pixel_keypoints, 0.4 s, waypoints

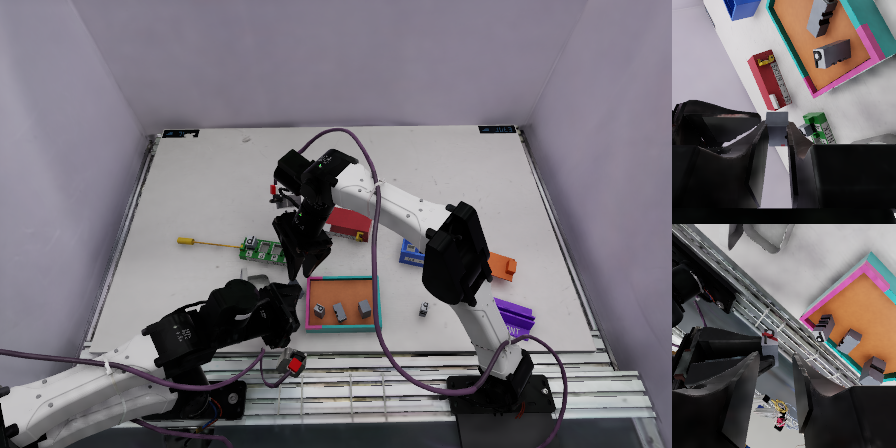R -77 95 820, -41 70 58, 76 -10 65, 31. L -81 141 809, 72 -5 69, -44 74 52, 18. Camera 881, -2 -56 -83

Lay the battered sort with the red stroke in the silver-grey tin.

R526488410488553432510542437 L406604503443614516446600542
